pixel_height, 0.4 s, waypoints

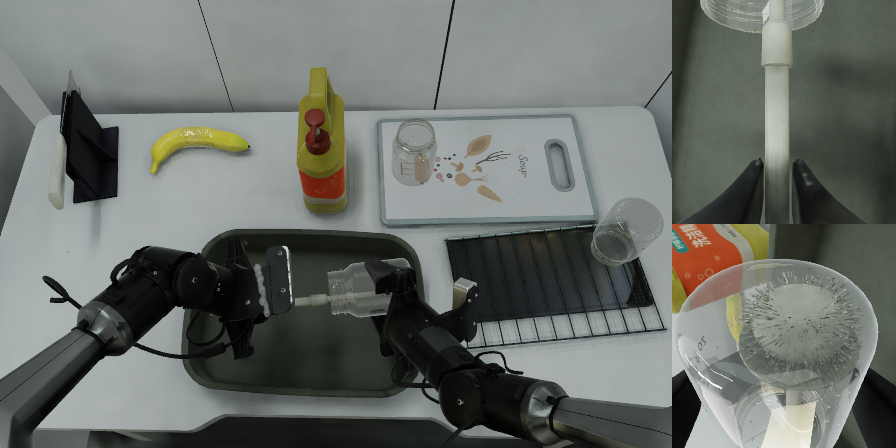R 20 732 271, -46 51 73, 6 83 -55, 76. L -130 738 258, 32 93 17, 10 15 -98, 15. Camera 869, -4 89 46, 100 5 0

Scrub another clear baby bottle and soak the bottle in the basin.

R377292137501500500479 L245303136501499498485
